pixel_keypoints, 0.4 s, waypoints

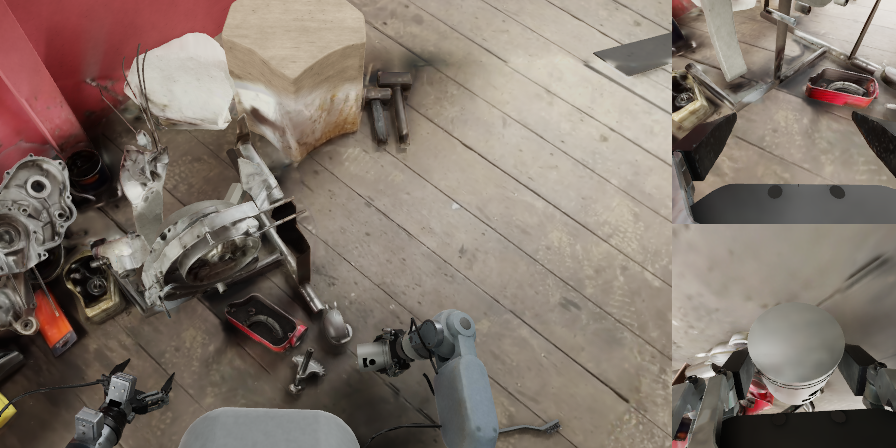R 99 323 1440, -47 35 81, 10 94 -34, 66. L -391 302 1258, 23 -46 86, 96 26 -12, 101. Camera 1500, 2 -44 -90

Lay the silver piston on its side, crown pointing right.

R577682509543683498543710504
